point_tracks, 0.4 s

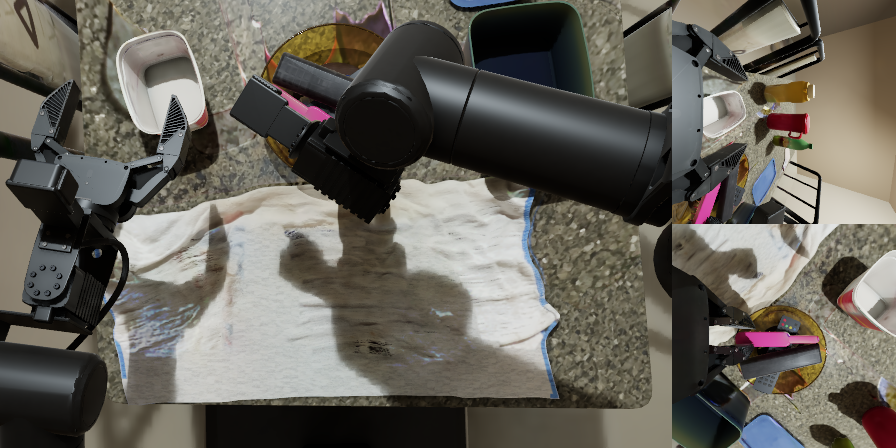R 27 -94 796, 6 -16 99, 55 -82 -16, 30. L -225 -158 689, 15 -93 34, 99 15 -2, 108. Camera 857, 0 -4 -100
0: (354.5, 153.9, 0.678)
1: (346.6, 166.0, 0.800)
2: (368.6, 132.6, 0.792)
10: (99.8, 178.4, 0.648)
11: (187.7, 88.1, 0.688)
12: (72.9, 70.8, 0.690)

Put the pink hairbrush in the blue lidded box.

0: (354.8, 152.8, 0.665)
1: (350.0, 160.9, 0.786)
2: (366.4, 136.7, 0.780)
